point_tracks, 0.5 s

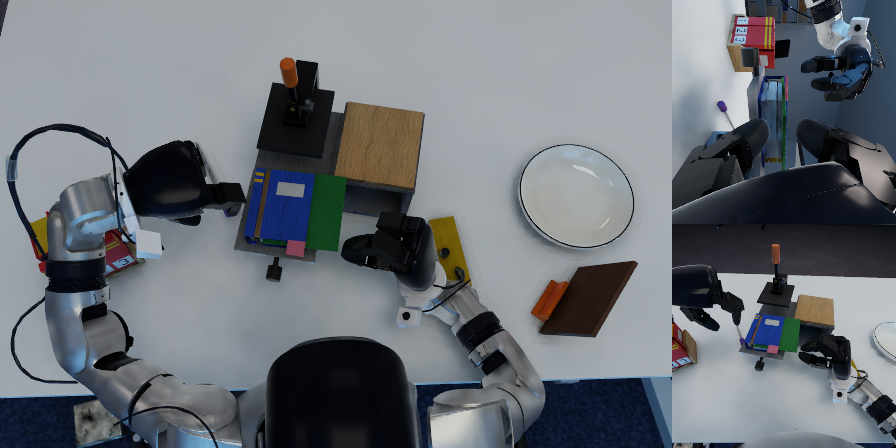R 17 30 758, -97 -22 6, 2 -34 -94, 22, tips -13 69 128, -13 99 126, -49 43 59. L -159 -15 719, 25 26 93, 96 -21 -20, 36, tips 9 59 127, 10 104 134, 46 40 57. Camera 849, 0 -36 -93
0: (435.7, 266.0, 0.751)
1: (348.2, 250.7, 0.778)
2: (349.5, 241.3, 0.739)
3: (-0.013, 0.069, 0.128)
4: (-0.013, 0.099, 0.126)
5: (-0.049, 0.043, 0.059)
10: (162.3, 181.9, 0.607)
11: (232.8, 207.7, 0.714)
12: (192.9, 217.1, 0.725)
13: (0.009, 0.059, 0.127)
14: (0.010, 0.104, 0.134)
15: (0.046, 0.040, 0.057)

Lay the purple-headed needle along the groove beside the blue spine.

0: (435.6, 266.2, 0.751)
1: (348.1, 251.4, 0.781)
2: (349.6, 240.7, 0.736)
10: (151.5, 163.5, 0.663)
11: (212.1, 191.6, 0.773)
12: (177.1, 207.4, 0.776)
13: (0.008, 0.059, 0.127)
14: (0.010, 0.103, 0.134)
